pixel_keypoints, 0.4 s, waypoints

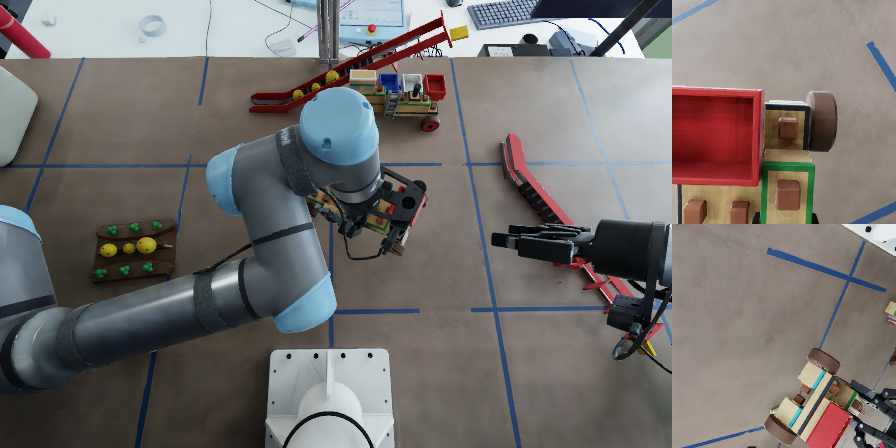R 280 19 467, -65 -10 75, -76 14 -64, 72. L 62 -17 573, 20 27 94, -47 87 -15, 32. Camera 699, 1 -32 -95

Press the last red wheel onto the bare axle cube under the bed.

R771533491680509490662524497 L549472596537512578536499575
